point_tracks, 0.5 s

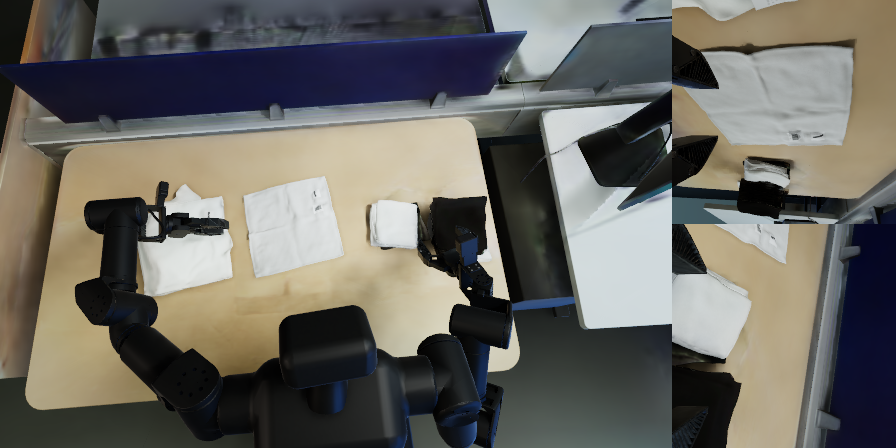R 289 20 1123, -27 -57 78, 94 -33 8, 108. L -347 11 1207, 81 5 59, 57 -33 -75, 44. Camera 1302, -1 -31 -95
0: (458.3, 257.6, 1.030)
1: (416.3, 238.5, 1.118)
2: (457.3, 223.7, 1.129)
10: (182.8, 225.6, 1.137)
11: (227.0, 224.1, 1.183)
12: (219.7, 230.9, 1.231)

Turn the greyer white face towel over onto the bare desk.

10: (182.5, 226.0, 1.136)
11: (226.7, 224.6, 1.182)
12: (219.2, 231.5, 1.231)
